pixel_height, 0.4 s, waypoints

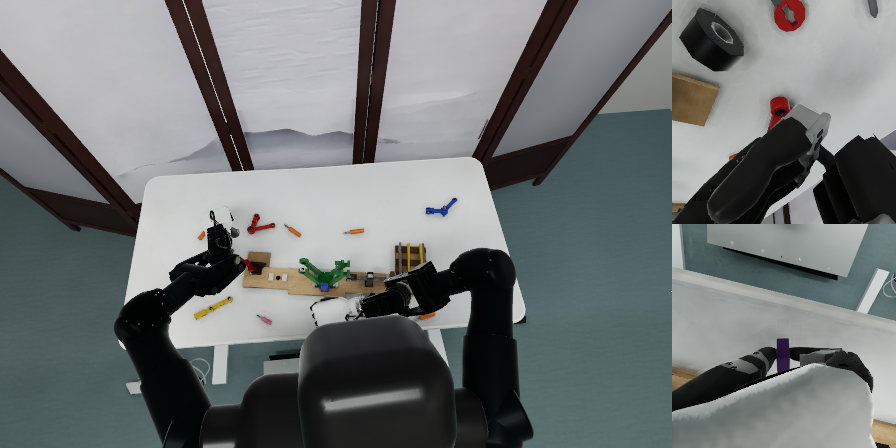R -24 1095 273, -4 99 10, -95 0 -31, 9, tips -18 144 183, -14 174 188, -25 143 149, -46 148 144, -68 151 138. L -306 1059 557, 39 86 34, -46 -13 88, 33, tips 44 116 189, 44 187 194, 49 130 149, 69 135 140, 89 138 130. Camera 1143, 0 88 47, 100 0 0

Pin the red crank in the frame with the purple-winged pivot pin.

R328323048500500500491t500500500m500500500 L246224058499478492506t500501500i500499500
